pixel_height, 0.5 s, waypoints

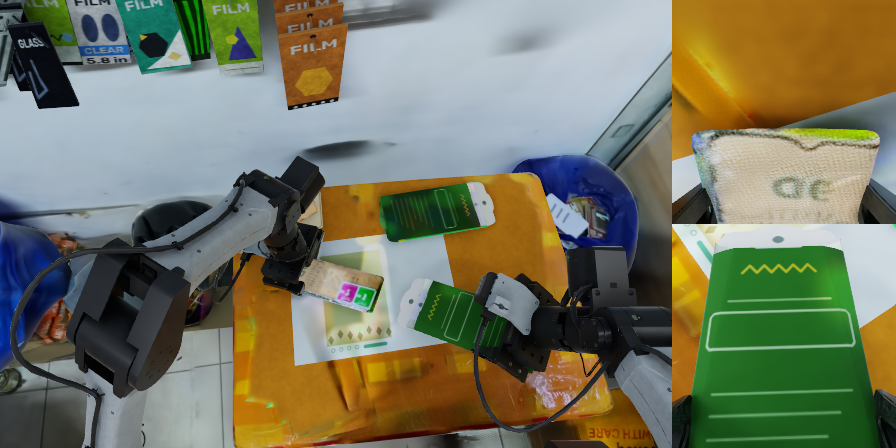R 230 732 166, -50 83 23, 43 2 90, 89. L -59 821 278, 20 97 -14, 33 7 94, 70. Camera 843, 0 91 41, 100 0 0

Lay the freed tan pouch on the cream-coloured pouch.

R471263095505474516497 L265221047510472517498
